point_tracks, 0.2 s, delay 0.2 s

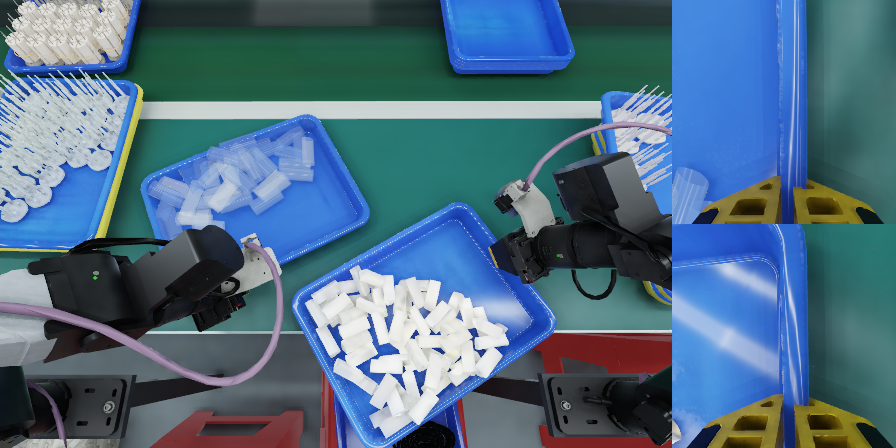R 257 42 555, -35 11 93, 85 -38 37, 4. L -151 84 541, 25 2 97, 43 89 -13, 4. Camera 565, 0 -36 -93
0: (572.7, 246.1, 0.443)
1: (493.3, 253.4, 0.551)
2: (503.5, 247.2, 0.559)
10: (186.4, 291.5, 0.425)
11: (241.3, 285.5, 0.539)
12: (235.2, 271.3, 0.543)

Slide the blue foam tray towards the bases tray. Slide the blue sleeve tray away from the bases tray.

0: (560.6, 253.9, 0.433)
1: (482.1, 251.6, 0.542)
2: (491.8, 247.8, 0.548)
10: (163.1, 267.6, 0.432)
11: (227.1, 269.8, 0.542)
12: (225.1, 257.1, 0.545)
